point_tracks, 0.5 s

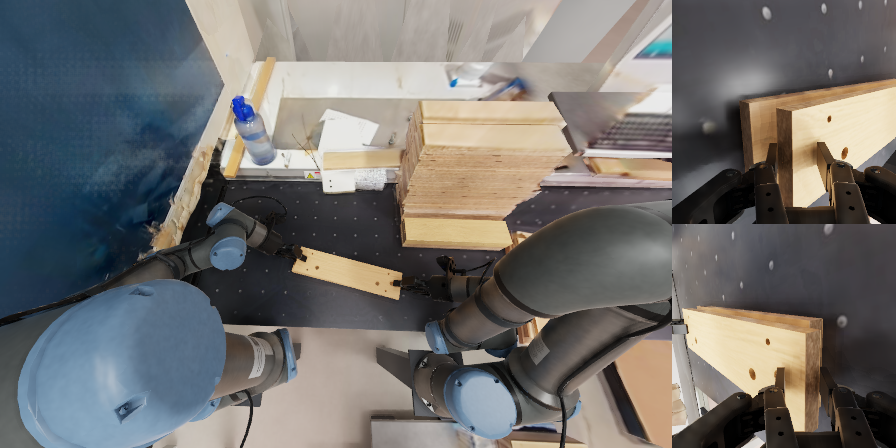R 216 210 759, -73 12 67, 63 49 61, 30. L -128 123 791, 63 48 61, 73 -11 -67, 35. Camera 811, -1 -45 -90
0: (435.1, 287.8, 0.678)
1: (395.6, 282.7, 0.744)
2: (402.2, 287.3, 0.774)
10: (273.3, 244.3, 0.718)
11: (305.2, 258.4, 0.773)
12: (295.6, 258.5, 0.810)

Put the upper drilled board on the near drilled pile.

0: (439.5, 286.1, 0.652)
1: (399.0, 281.5, 0.721)
2: (404.2, 285.3, 0.744)
10: (271.5, 242.1, 0.704)
11: (303.0, 256.7, 0.763)
12: (295.5, 256.9, 0.791)
